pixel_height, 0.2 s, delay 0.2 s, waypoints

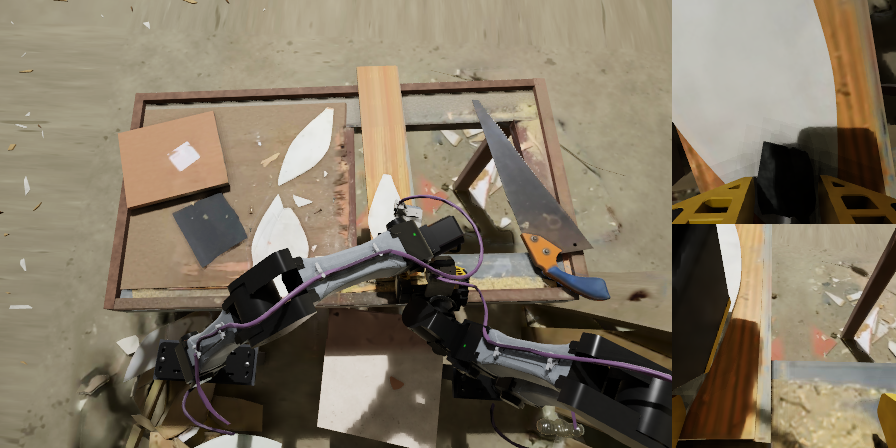R 199 874 172, -2 52 85, 100 -3 4, 93. L 130 868 215, 3 96 28, 98 1 -17, 28. Camera 898, 0 95 30, 100 0 0

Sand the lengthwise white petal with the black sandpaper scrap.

R428271024498499500500 L396251024499499500495
